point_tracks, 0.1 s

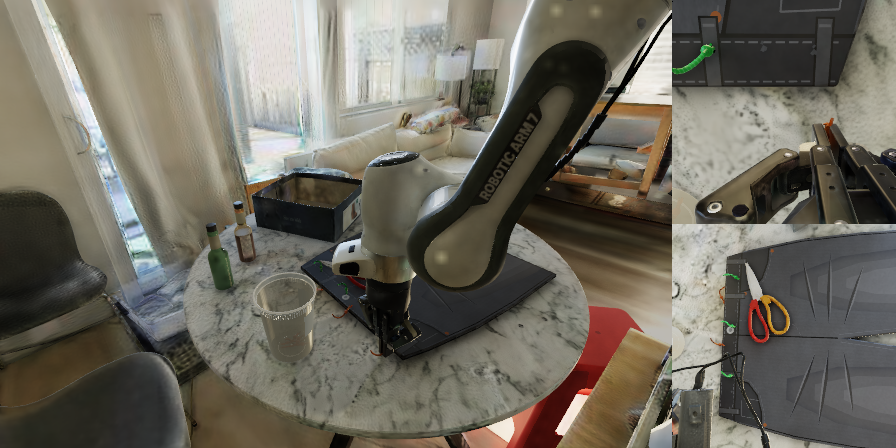R 90 221 584, 4 90 44, 58 33 -74, 7. Camera 515, -3 -89 -45
0: (388.1, 293.7, 0.531)
1: (381.0, 343.0, 0.594)
2: (391.4, 352.3, 0.574)

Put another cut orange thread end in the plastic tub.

0: (389.5, 251.1, 0.497)
1: (383.1, 308.5, 0.558)
2: (391.4, 314.9, 0.543)
